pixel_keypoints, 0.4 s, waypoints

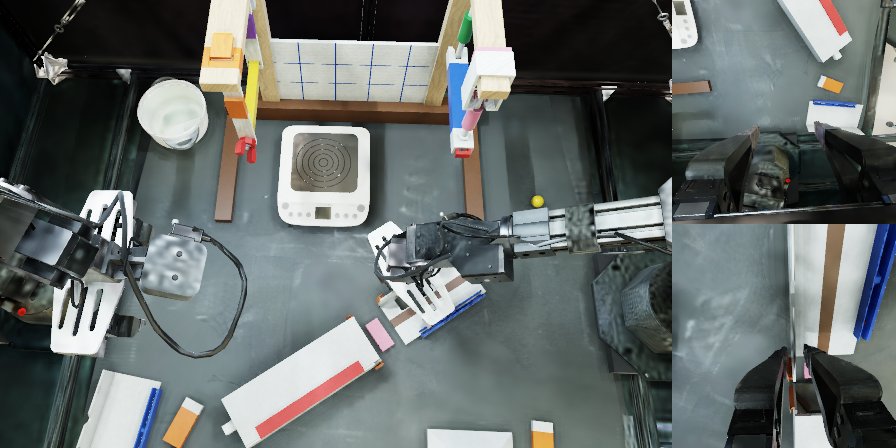R 94 105 812, 1 33 94, 53 80 -29, 15. L -211 74 569, 15 36 92, -7 93 -36, 56. Camera 836, 0 -36 -93

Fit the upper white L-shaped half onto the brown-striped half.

R587569423560578436587616434 L234634559279683570303620543
